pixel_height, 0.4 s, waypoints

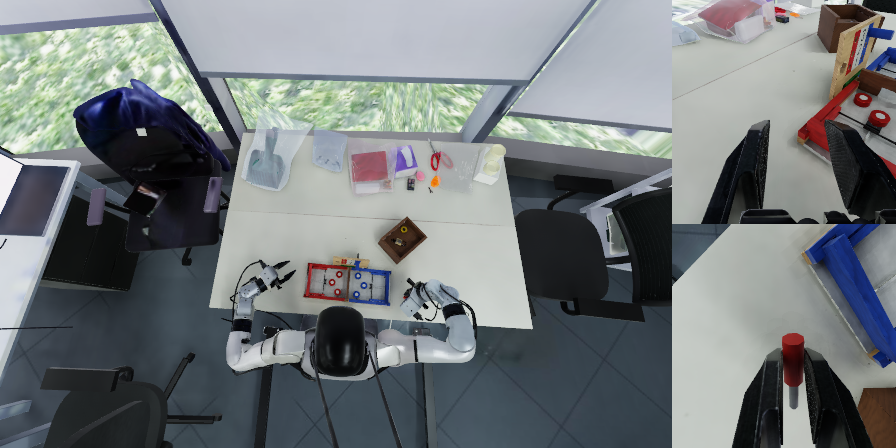R 276 1061 85, -23 97 -3, -71 -15 68, 12. L -153 1027 184, 79 23 57, 59 -1 -81, 37. Camera 1122, 1 95 32, 100 -1 0

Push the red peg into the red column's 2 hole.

R362294092502458513488 L290267095500500500501
